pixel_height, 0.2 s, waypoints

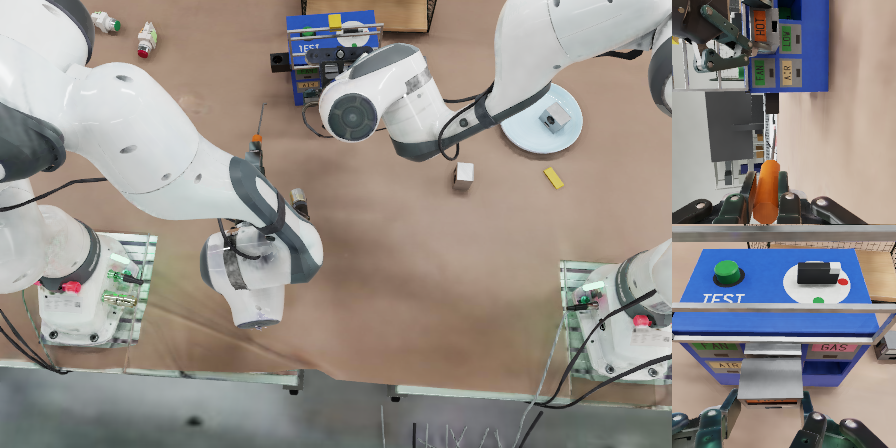R 3 934 616, -4 77 64, 100 -1 7, 50. L -155 921 475, -9 17 98, 2 98 -17, 17. Camera 1061, 0 94 34, 100 0 0

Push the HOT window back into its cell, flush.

R338088127501502500460 L256152139500500500483
